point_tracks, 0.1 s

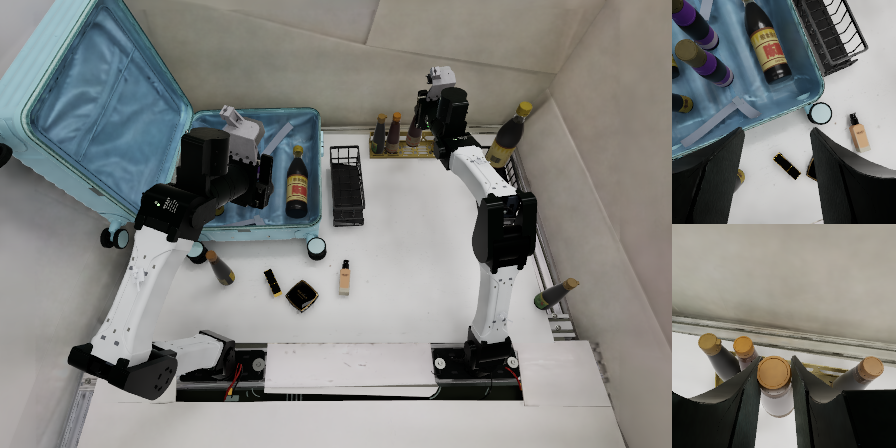R 236 -324 1018, -17 -73 66, 98 -16 8, 23. L -161 -82 752, 30 -38 88, 93 31 -19, 55. Camera 953, -1 -50 -87
0: (436.1, 132.1, 0.939)
1: (413.3, 108.6, 1.016)
2: (428.4, 106.5, 1.019)
10: (224.1, 202.8, 0.647)
11: (273.8, 189.1, 0.745)
12: (241.4, 178.6, 0.759)

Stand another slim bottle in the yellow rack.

0: (433.1, 140.2, 0.976)
1: (416.0, 117.9, 1.058)
2: (422.7, 117.1, 1.060)
10: (224.1, 202.7, 0.647)
11: (273.8, 189.1, 0.745)
12: (241.4, 178.7, 0.759)
